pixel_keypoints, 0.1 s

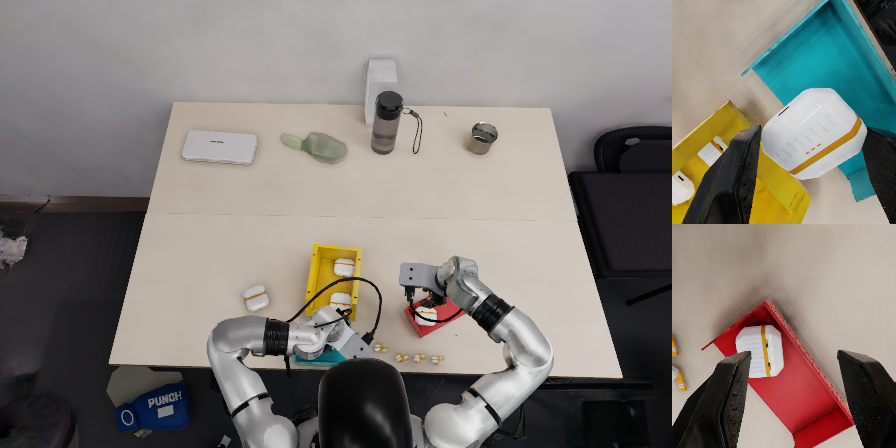R 199 159 922, -24 40 88, 17 -88 44, 49. L 2 256 911, 12 42 90, -66 71 -24, 55. Camera 998, -1 -43 -90

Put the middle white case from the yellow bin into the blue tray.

R612582500585623502587584498 L495658501493686504512657499
